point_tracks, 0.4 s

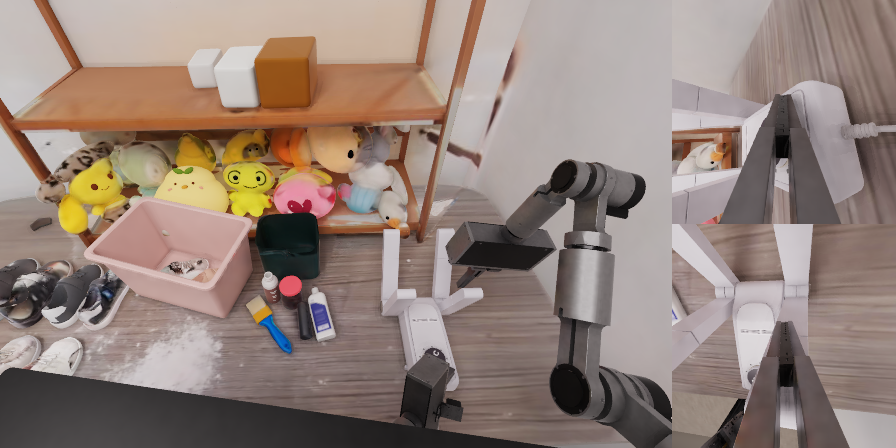R 270 125 683, -18 61 77, 98 10 15, 0. L 227 299 641, 62 -10 78, -9 98 20, 0. Base. Head 7 46. Camera 753, 0 -69 -72
0: (493.8, 252.0, 0.591)
1: (458.1, 282.4, 0.681)
2: (466.8, 283.1, 0.684)
10: (425.3, 405.5, 0.547)
11: (448.8, 377.6, 0.643)
12: (450.4, 368.8, 0.639)
base: (0.000, 0.000, 0.000)
head: (0.123, 0.800)

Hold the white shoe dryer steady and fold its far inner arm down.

0: (494.7, 284.6, 0.588)
1: (459.9, 313.6, 0.675)
2: (468.7, 314.1, 0.678)
10: (424.0, 405.9, 0.549)
11: (447.0, 378.6, 0.645)
12: (448.6, 369.7, 0.641)
head: (0.121, 0.799)
